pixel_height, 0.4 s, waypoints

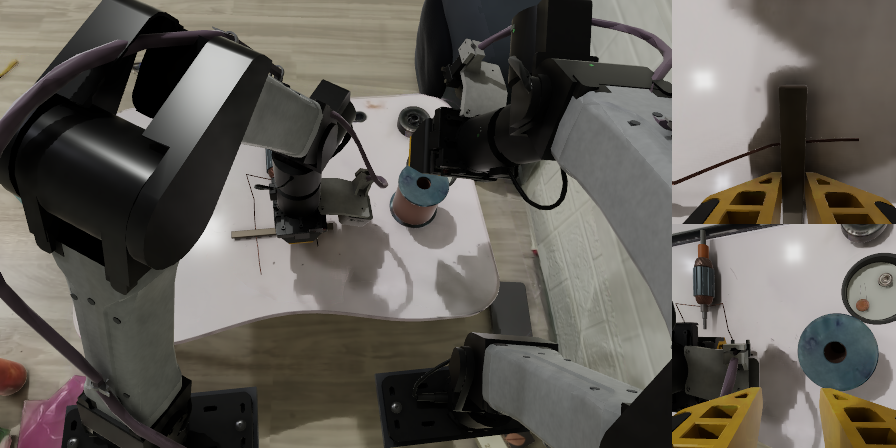R 139 475 315, -33 86 39, 94 31 10, 29. L -26 633 291, -1 100 -1, 12 -1 -99, 10. Camera 646, 4 91 42, 100 -4 0

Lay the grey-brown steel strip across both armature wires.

R434156171501500500501 L301227012500500499527
